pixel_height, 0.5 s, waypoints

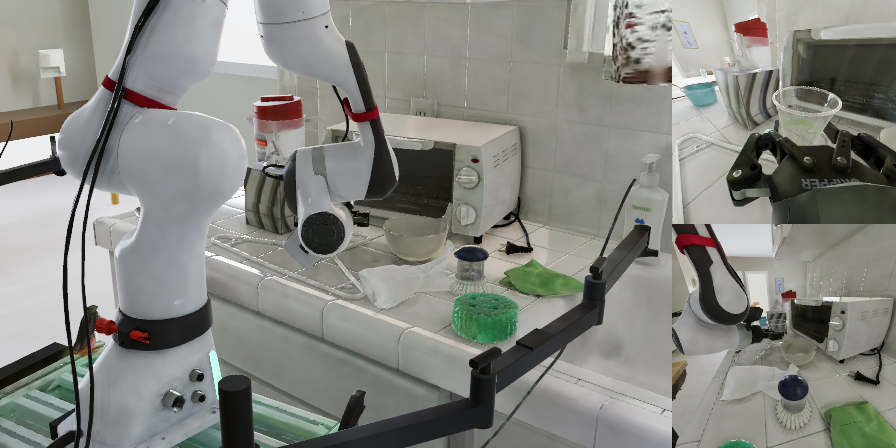R -8 468 1436, 5 23 97, 100 0 -5, 80. Camera 529, 0 32 95, 100 1 0

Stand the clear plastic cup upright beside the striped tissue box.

R334219051499499501501
